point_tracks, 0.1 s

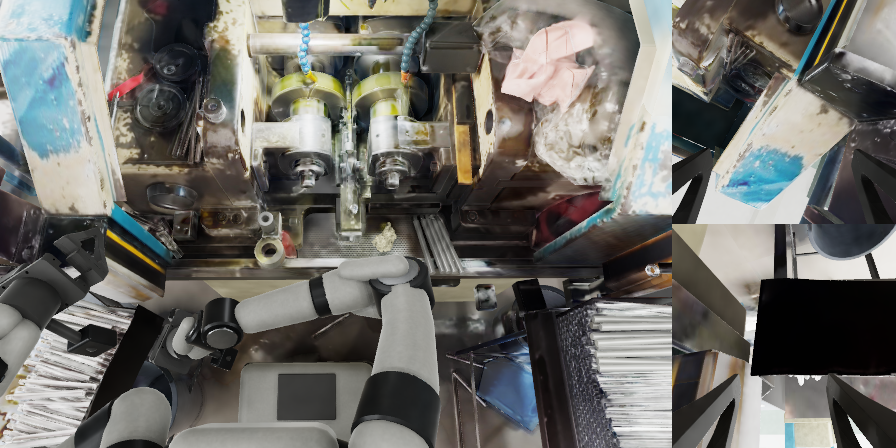R -328 222 931, -55 10 83, -33 89 -32, 55. L -353 38 631, -2 -52 85, -84 46 27, 89. Camera 1080, 0 -33 -94
0: (187.3, 343.5, 0.831)
1: (177.7, 318.5, 0.943)
2: (160.9, 355.4, 0.919)
10: (21.6, 313.9, 0.529)
11: (43.3, 270.1, 0.646)
12: (100.3, 233.5, 0.616)

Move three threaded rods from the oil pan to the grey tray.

0: (207.1, 341.2, 0.832)
1: (198.6, 314.8, 0.946)
2: (180.3, 351.2, 0.923)
